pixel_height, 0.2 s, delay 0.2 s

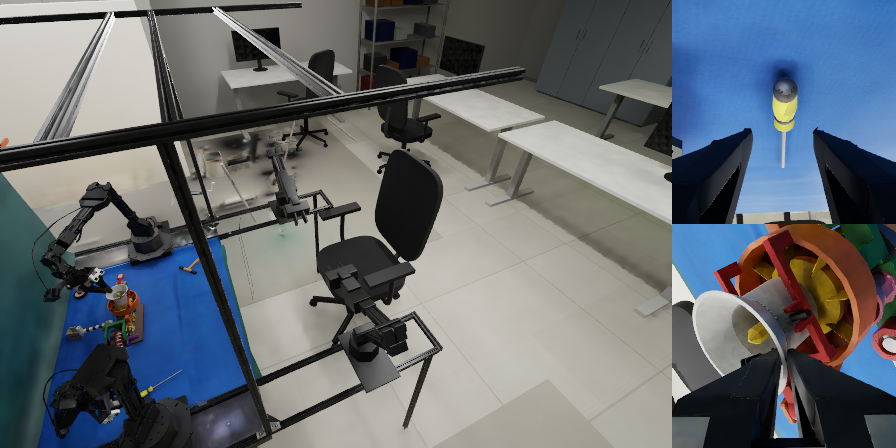R -838 957 780, 59 81 0, -80 58 15, 2. L -691 1120 476, 31 87 39, -64 -11 76, 32. Camera 1182, 0 63 77, 100 0 0

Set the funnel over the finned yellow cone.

R108291224500500500518 L125396060499500500515
